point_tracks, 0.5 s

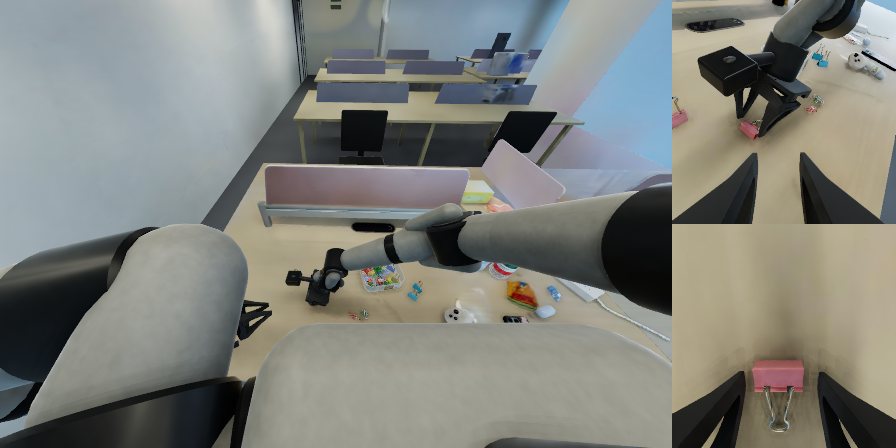R -77 251 691, -33 64 69, 11 -70 70, 47. L -189 233 542, 84 -14 52, 53 40 -74, 27. Base. Camera 690, 0 -71 -71
0: (323.7, 281.2, 0.608)
1: (311.9, 306.3, 0.668)
2: (315.6, 287.7, 0.715)
10: (214.5, 328.6, 0.479)
11: (268.4, 316.6, 0.524)
12: (263.6, 304.0, 0.559)
base: (0.000, 0.000, 0.000)

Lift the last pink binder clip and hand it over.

0: (323.4, 282.6, 0.613)
1: (311.6, 307.6, 0.672)
2: (315.4, 288.6, 0.720)
10: (214.6, 328.6, 0.479)
11: (268.4, 316.6, 0.524)
12: (263.6, 304.0, 0.559)
base: (0.000, 0.000, -0.001)
